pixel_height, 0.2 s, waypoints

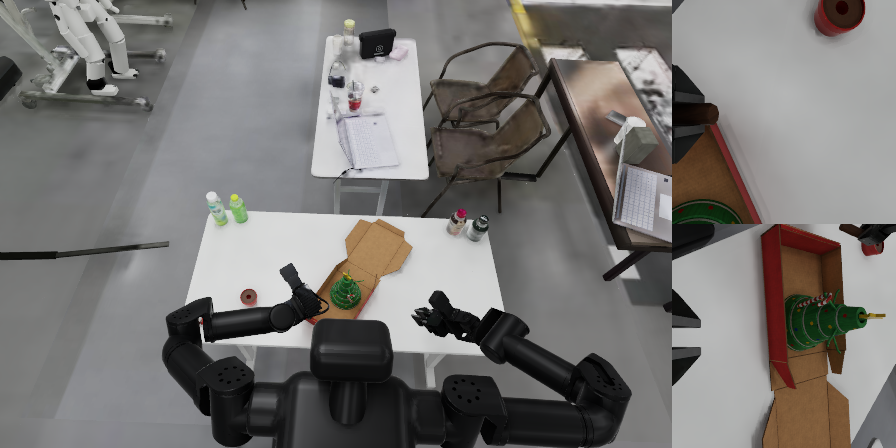R 288 1219 436, -56 71 43, 60 0 80, 15. L -96 1253 481, -14 95 27, 83 -3 56, 16. Camera 1376, 1 84 55, 100 -1 0

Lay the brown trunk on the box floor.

R418316157500500500501 L311308112491488491485
